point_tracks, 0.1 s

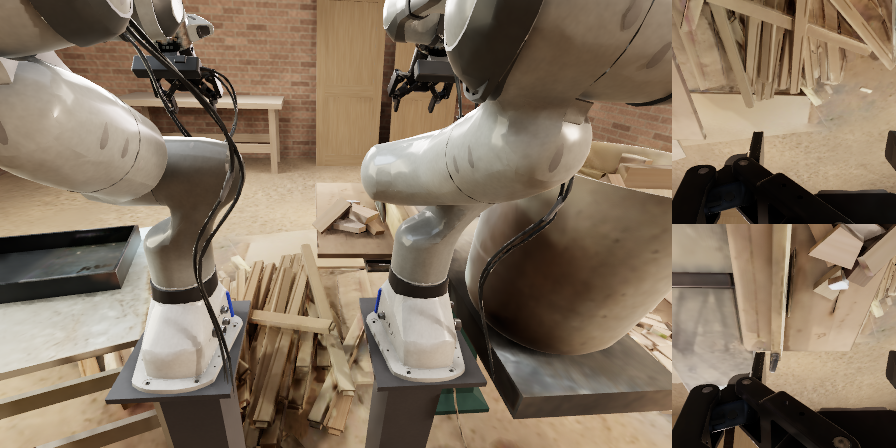R 197 -292 862, -9 55 83, -99 0 -11, 87. L -346 -277 829, -4 59 81, -100 2 -7, 87. Camera 599, 4 -88 -46
0: (427.2, 67.0, 0.762)
1: (432.4, 111.4, 0.868)
2: (392.0, 110.0, 0.856)
10: (180.0, 64.9, 0.732)
11: (173.9, 111.9, 0.825)
12: (218.2, 112.1, 0.832)

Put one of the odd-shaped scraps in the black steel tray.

10: (195.1, 72.3, 0.756)
11: (188.8, 118.1, 0.850)
12: (231.5, 118.4, 0.852)
